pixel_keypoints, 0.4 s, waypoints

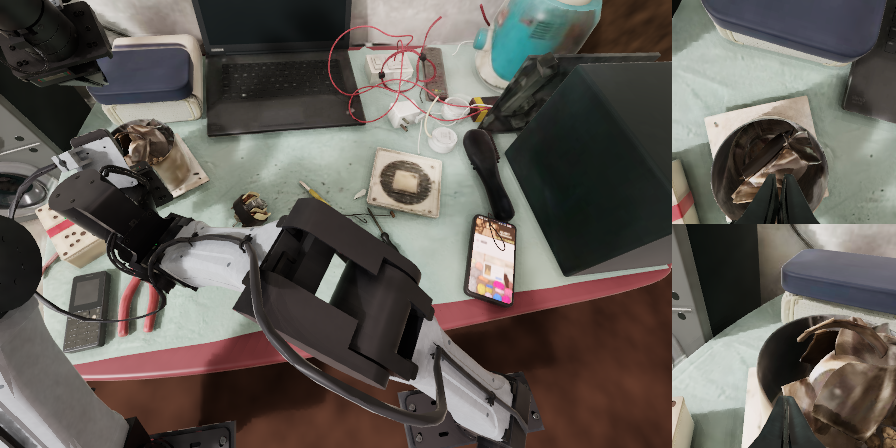R -348 -89 492, -55 -63 55, 83 -48 28, 0. L -342 -211 436, -18 3 98, 91 -38 17, 5. Camera 533, 6 -46 -89

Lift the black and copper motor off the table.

R303489513280423503291412496 L200219519293307520244302509
